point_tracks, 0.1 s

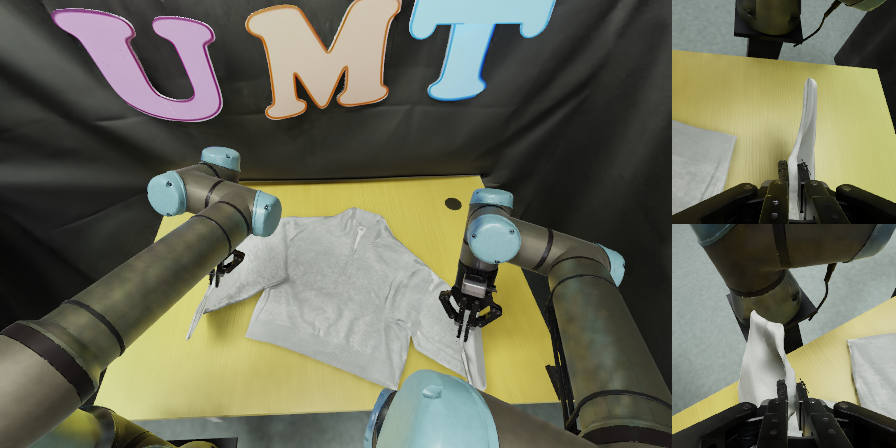R 286 244 718, -7 95 31, -90 -19 39, 9. L -298 136 784, -21 88 43, -98 -16 -15, 9. Camera 901, 1 -61 -79
0: (473.7, 284.7, 0.681)
1: (469.8, 334.2, 0.712)
2: (456.2, 330.0, 0.724)
10: (217.4, 237.3, 0.733)
11: (208.8, 278.5, 0.782)
12: (221.1, 280.0, 0.786)

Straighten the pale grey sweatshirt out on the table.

0: (464.3, 285.6, 0.687)
1: (460.1, 333.9, 0.721)
2: (450.9, 330.9, 0.730)
10: (225.7, 240.7, 0.736)
11: (217.1, 281.2, 0.786)
12: (225.5, 282.2, 0.790)
